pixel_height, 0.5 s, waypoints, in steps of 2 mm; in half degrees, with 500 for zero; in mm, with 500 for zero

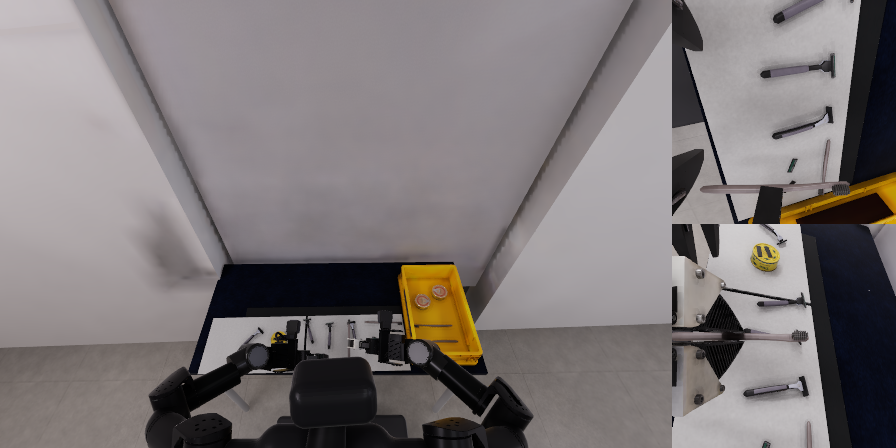R 15 1244 505, -49 78 40, 87 48 12, 9. L -113 1269 462, 49 81 33, 87 -45 -20, 82. Camera 1398, -3 73 69, 100 4 0

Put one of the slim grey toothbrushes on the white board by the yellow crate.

R351343077500500500491 L341355073488522444500
